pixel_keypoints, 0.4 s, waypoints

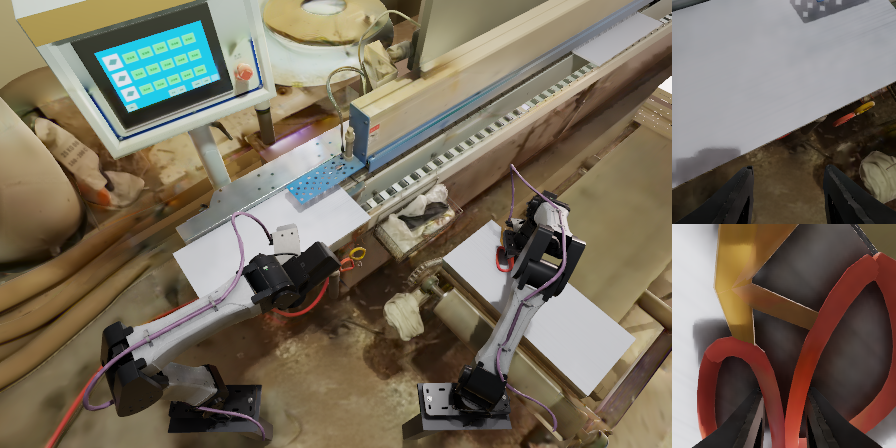R 542 99 1153, -1 56 83, 99 12 -7, 20. L -98 86 841, -9 -18 98, 98 -21 5, 36. Camera 1123, 0 -55 -84

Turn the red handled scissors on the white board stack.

R690517487669545490676550487 L455583500469553500445561500
